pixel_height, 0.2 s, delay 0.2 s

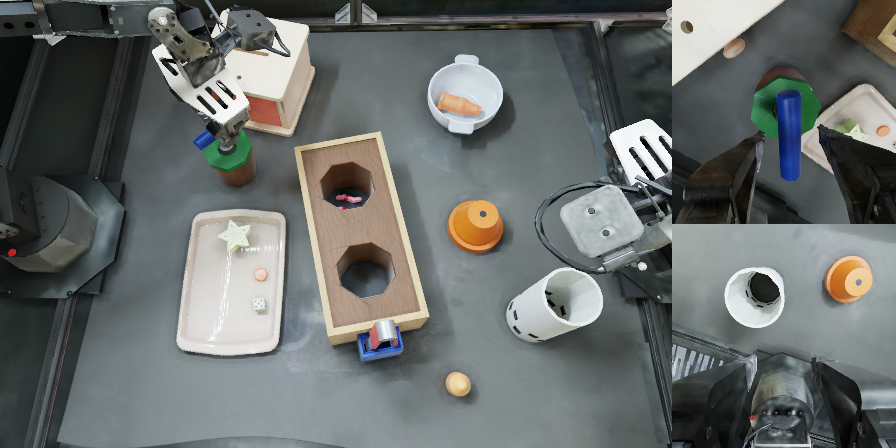R 284 475 171, -1 100 0, -36 -1 93, 44. L -186 565 372, 4 100 0, 68 -3 -74, 42. Camera 696, -3 93 37, 100 4 0

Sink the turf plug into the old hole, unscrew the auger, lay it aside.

R621236221500500500499 L221133113499499505501
